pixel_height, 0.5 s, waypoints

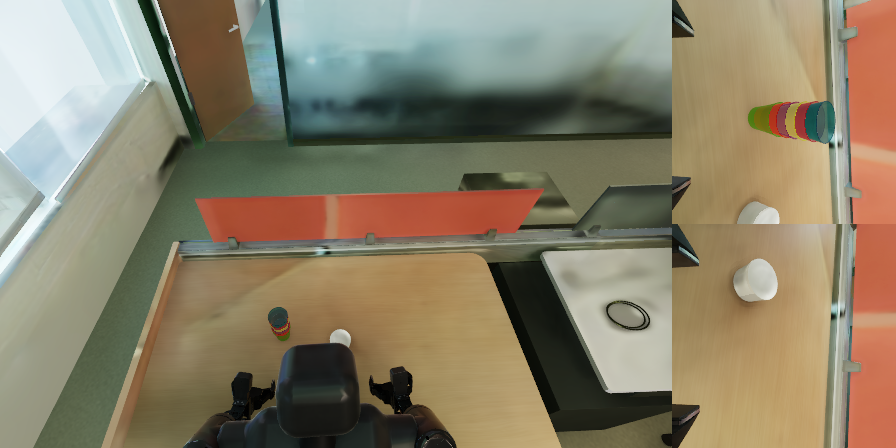R 183 1243 359, -17 58 80, 98 1 19, 107. L -264 1246 342, 11 58 81, 99 -1 -13, 107. Camera 1415, 0 77 64, 100 -1 0

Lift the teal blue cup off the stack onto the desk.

L263358189
